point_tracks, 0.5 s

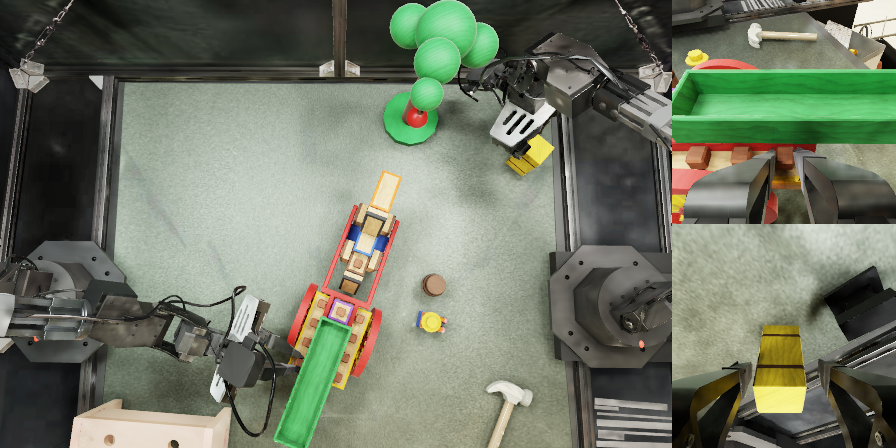R 331 -142 821, 26 36 90, 66 -74 11, 54. L -64 211 735, 82 37 44, -35 93 -13, 11. Camera 861, 0 -15 -99
0: (535.7, 101.3, 0.713)
1: (514.0, 157.7, 0.817)
2: (540.3, 126.9, 0.825)
10: (223.4, 339.7, 0.683)
11: (291.0, 369.9, 0.733)
12: (298.4, 350.5, 0.737)

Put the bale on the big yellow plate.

0: (532.7, 106.1, 0.728)
1: (511.8, 161.3, 0.831)
2: (537.9, 130.9, 0.840)
10: (223.5, 339.6, 0.683)
11: (292.4, 366.3, 0.734)
12: (297.1, 353.9, 0.737)
